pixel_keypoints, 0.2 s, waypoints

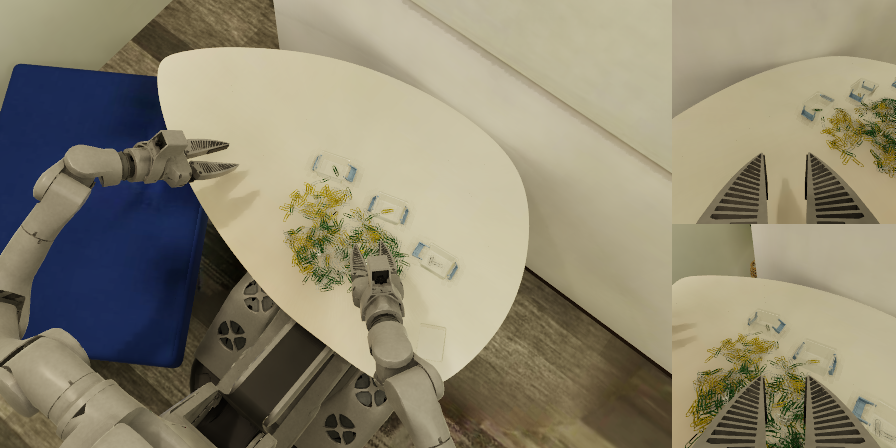R 73 56 1293, -8 -54 84, 99 -10 3, 46. L -251 -155 1359, 71 -15 69, 43 86 -26, 47. Camera 1383, 0 -29 -96

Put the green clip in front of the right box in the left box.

R540588498517539498550534498 L346406500399420499385380501
